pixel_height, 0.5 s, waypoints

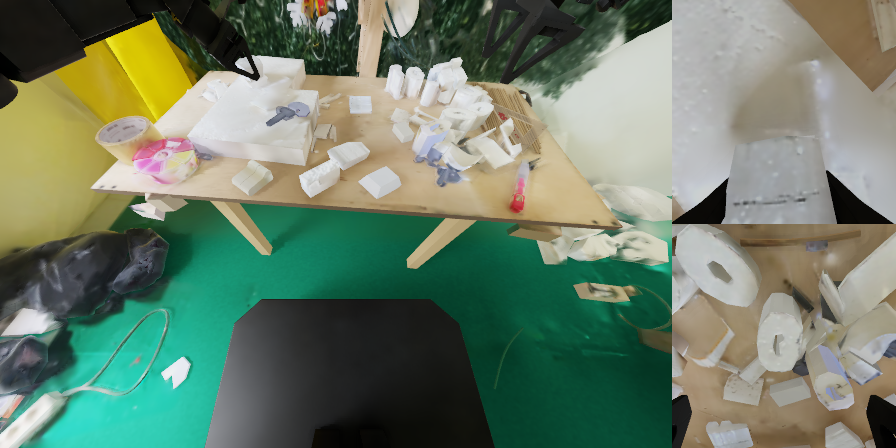R 276 139 398, -11 99 1, -11 -1 -99, 99. L -206 205 540, 43 84 33, 62 -1 -79, 45. Base. Camera 277, 0 87 50, 100 0 0

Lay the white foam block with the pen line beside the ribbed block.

R499061138500500500500 L244054105500501500495 B500500500
